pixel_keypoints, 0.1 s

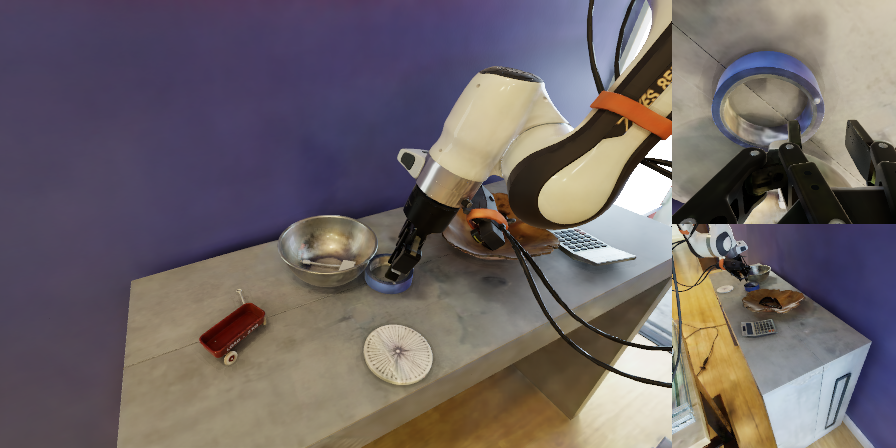R 105 78 589, -31 75 58, -27 52 -81, 39. Camera 446, -1 -84 -54

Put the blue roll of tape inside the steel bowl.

R584509529556567521552595530
